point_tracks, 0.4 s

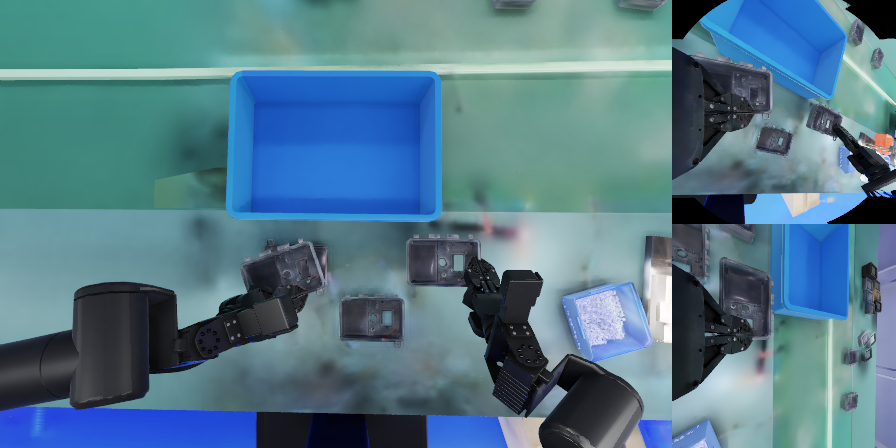R 272 78 748, 4 -54 84, 100 1 -4, 4. L -67 129 709, 52 -12 85, 33 94 -7, 4. Camera 881, -3 -7 -100
0: (498.2, 310.3, 0.647)
1: (472.2, 264.7, 0.749)
2: (485.0, 264.8, 0.748)
10: (252.2, 316.2, 0.608)
11: (300.9, 301.7, 0.708)
12: (296.7, 289.0, 0.710)

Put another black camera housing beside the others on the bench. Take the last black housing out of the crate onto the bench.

0: (480.0, 310.8, 0.656)
1: (457.5, 265.6, 0.757)
2: (467.9, 265.7, 0.756)
10: (253.3, 327.0, 0.622)
11: (301.0, 313.3, 0.723)
12: (298.3, 302.7, 0.724)
